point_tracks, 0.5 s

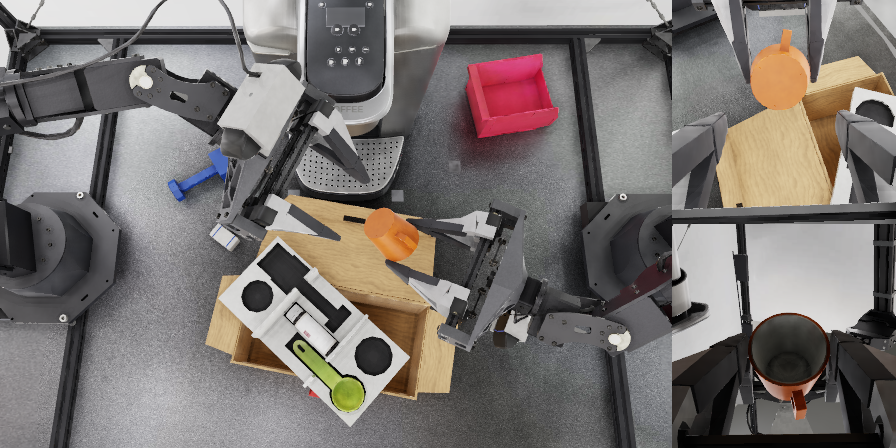R 76 24 562, -88 -36 30, -43 87 -24, 45. L 9 -20 520, 79 49 37, -43 87 -23, 61. Camera 815, -2 -27 -96
0: (516.3, 290.0, 0.525)
1: (418.5, 220.0, 0.569)
2: (394.4, 272.9, 0.554)
10: (243.0, 138.3, 0.475)
11: (327.7, 239.9, 0.511)
12: (362.2, 169.9, 0.530)

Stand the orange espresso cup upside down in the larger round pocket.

0: (516.2, 289.9, 0.525)
1: (416.2, 224.8, 0.568)
2: (396.6, 268.1, 0.555)
10: (259.2, 146.6, 0.479)
11: (341.6, 247.5, 0.515)
12: (375.6, 177.5, 0.534)
